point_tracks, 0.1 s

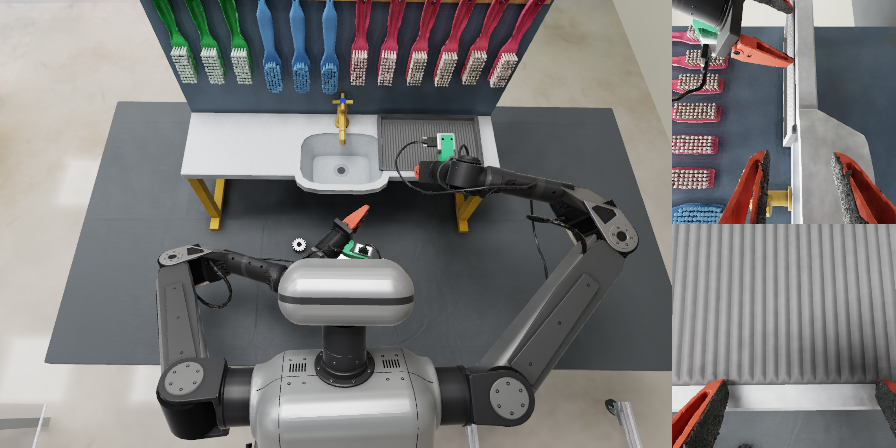R 242 -127 1014, -1 -19 98, 100 2 2, 79. L 63 -29 975, 66 -68 31, -1 41 91, 33. Camera 1172, 1 -41 -91
0: (447.6, 176.3, 0.896)
1: (413.9, 172.2, 1.013)
2: (454.1, 172.9, 1.014)
10: (329.0, 247.3, 0.937)
11: (361.9, 216.8, 0.999)
12: (363.5, 207.0, 0.950)

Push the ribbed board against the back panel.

0: (447.3, 174.3, 0.900)
1: (413.5, 170.6, 1.017)
2: (453.8, 171.2, 1.019)
10: (329.0, 247.4, 0.937)
11: (362.0, 216.8, 0.999)
12: (363.7, 207.0, 0.950)
